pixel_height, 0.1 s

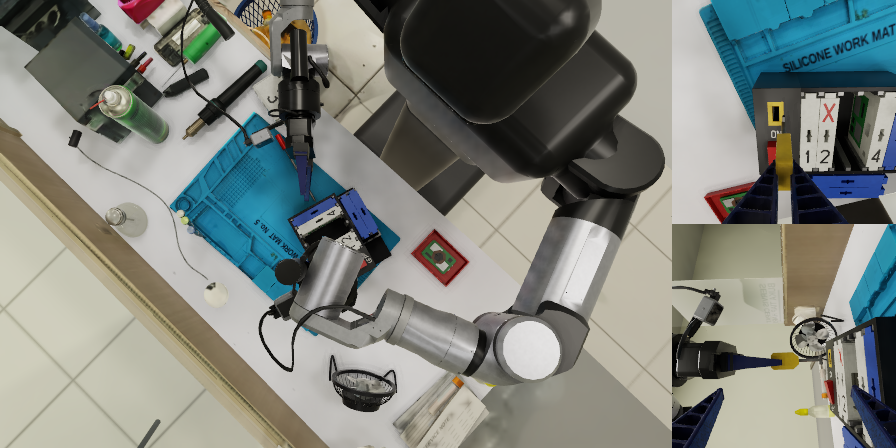R -65 887 130, -2 1 -100, 1 100 1, 97. L -1 872 -36, 0 100 0, -49 0 87, 11. Camera 1051, 0 100 8, 100 0 0

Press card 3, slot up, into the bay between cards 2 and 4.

R304194164500500500501 L336279174500500500489
